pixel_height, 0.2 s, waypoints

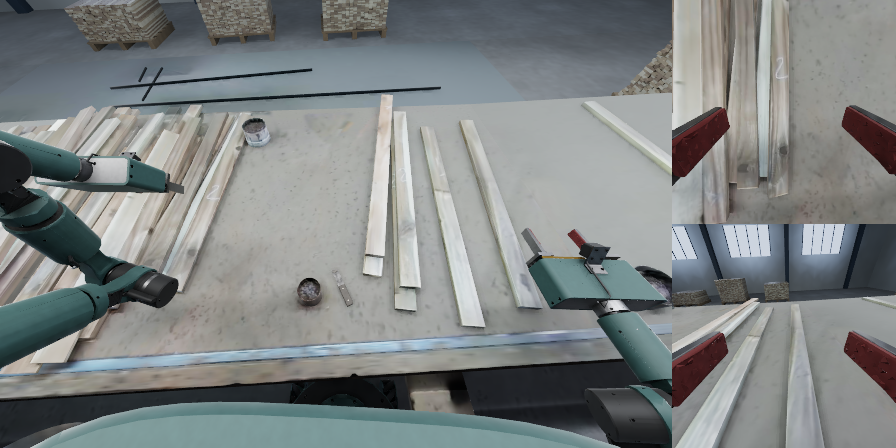R 427 410 227, 2 16 99, 100 3 -3, 86. L -402 364 333, 2 87 50, 100 0 -4, 86. Base. Head 3 58. Camera 571, -2 84 54, 100 3 0

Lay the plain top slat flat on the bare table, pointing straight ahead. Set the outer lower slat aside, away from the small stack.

R552236160500500500500 L157189206500500500500 B509498490
